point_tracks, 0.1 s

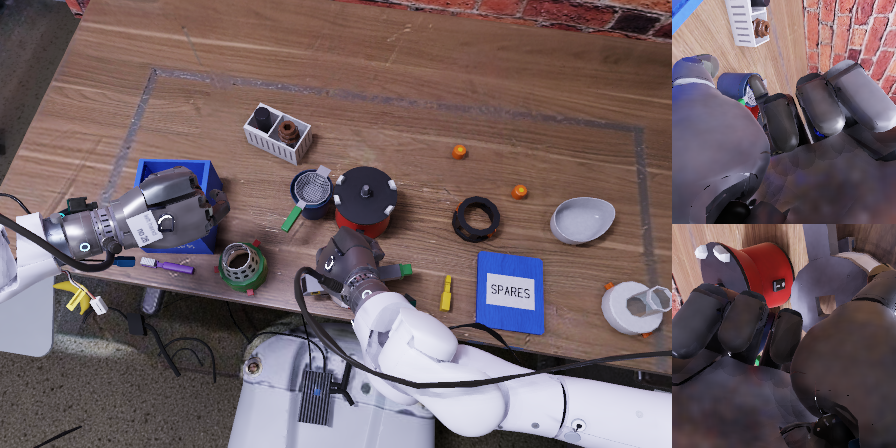R 40 81 755, 42 8 90, 50 81 -30, 91, tips -63 -113 232, -66 -220 232, -20 -138 138, 3 -141 131, 16 -149 122. L -205 -36 690, -5 -42 90, 89 -43 -15, 33, tips -71 150 212, -69 191 213, -36 150 119, -14 155 117, 2 161 108. Camera 810, 0 -36 -93
0: (328.3, 275.1, 0.647)
1: (343.2, 245.6, 0.772)
2: (378.1, 302.0, 0.738)
3: (-0.063, -0.113, 0.232)
4: (-0.066, -0.220, 0.232)
5: (-0.020, -0.138, 0.138)
6: (0.003, -0.141, 0.131)
7: (0.016, -0.149, 0.122)
10: (179.1, 235.2, 0.582)
11: (215.0, 192.2, 0.686)
12: (185.5, 207.4, 0.694)
13: (-0.071, 0.150, 0.212)
14: (-0.069, 0.191, 0.213)
15: (-0.036, 0.150, 0.119)
16: (-0.014, 0.155, 0.117)
17: (0.002, 0.161, 0.108)

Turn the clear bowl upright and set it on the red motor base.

0: (330.7, 275.5, 0.654)
1: (344.8, 245.9, 0.780)
2: (380.4, 303.2, 0.745)
4: (-0.066, -0.219, 0.232)
10: (179.2, 235.3, 0.582)
11: (215.7, 192.0, 0.686)
12: (185.2, 207.6, 0.694)
14: (-0.069, 0.190, 0.213)
